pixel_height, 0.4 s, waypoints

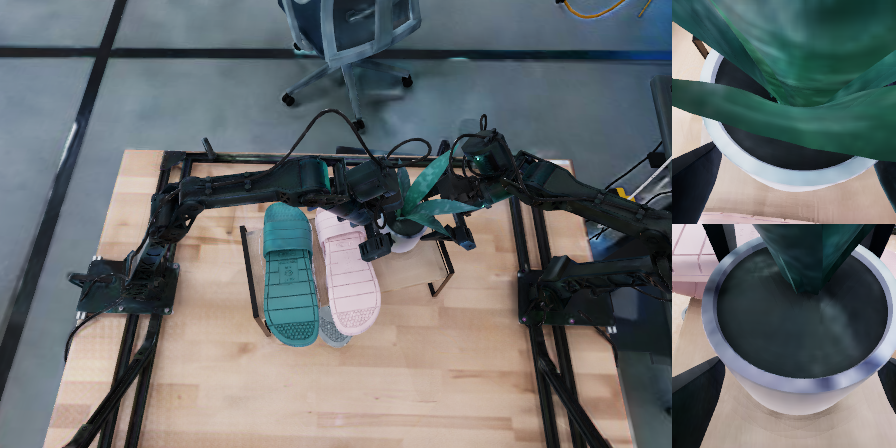R 171 815 393, -81 56 -15, -17 3 99, 80. L 96 806 380, 57 82 10, 18 0 -98, 80. Camera 1031, 0 91 42, 100 0 0

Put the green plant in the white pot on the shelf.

R422225207501499502500 L388230212500501499500
